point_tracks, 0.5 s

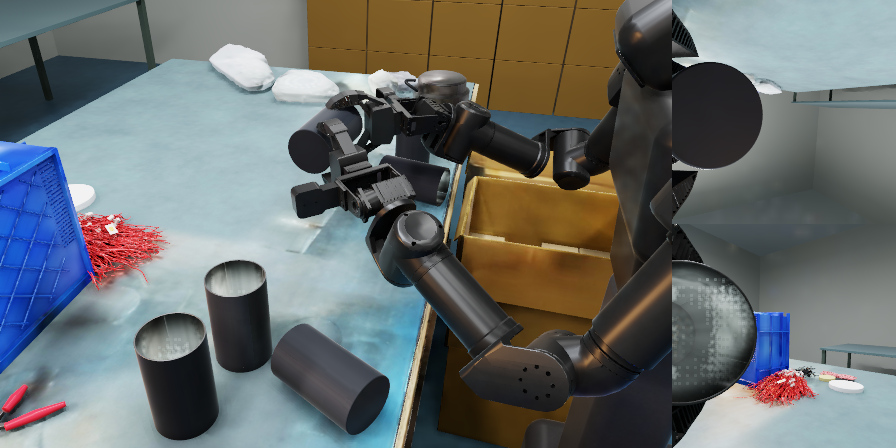R -27 -189 1146, -96 17 -20, 3 83 56, 90. L -26 -145 1081, -42 -46 78, -8 -84 -54, 94. Camera 663, -1 -85 -53
0: (379.3, 122.0, 1.170)
1: (321.5, 104.1, 1.115)
2: (323.8, 154.5, 1.177)
10: (349.9, 172.0, 0.987)
11: (319.3, 119.2, 1.050)
12: (325.0, 174.2, 1.112)

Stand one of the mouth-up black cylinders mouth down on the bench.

0: (379.3, 122.0, 1.170)
1: (321.8, 107.8, 1.119)
2: (323.7, 151.3, 1.173)
10: (343.9, 165.4, 1.009)
11: (314.1, 114.0, 1.072)
12: (319.8, 168.2, 1.134)
